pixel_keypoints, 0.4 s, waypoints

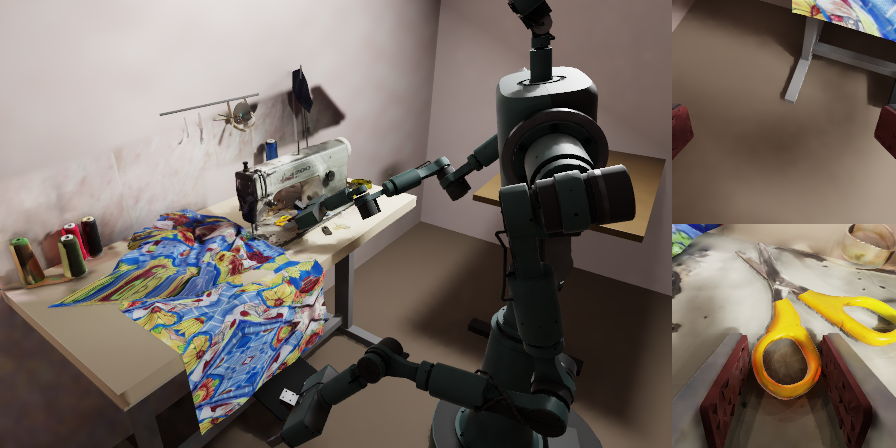R -157 -3 1493, -82 36 44, 27 -44 86, 31. L -114 425 951, -64 58 50, 29 -42 86, 86. Base. Camera 690, 0 -89 -45

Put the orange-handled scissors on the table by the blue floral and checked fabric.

R482475494452499498455492491 L481764500456768500437828500 B500500500
